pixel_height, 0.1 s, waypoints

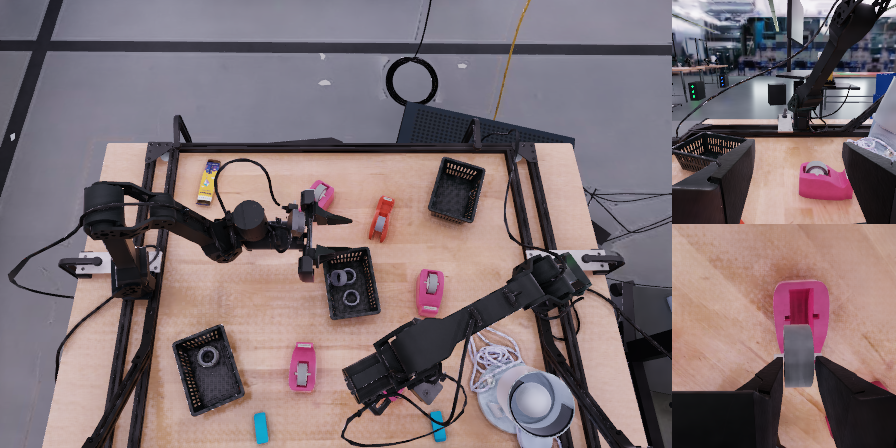R 129 940 109, -1 100 -1, -67 -1 -74, 18. L 41 871 355, 100 -4 0, 0 0 -100, 55. Camera 1060, 2 92 40, 100 -3 0

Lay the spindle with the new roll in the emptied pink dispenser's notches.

R393379114501493499482 L346235189500500500501
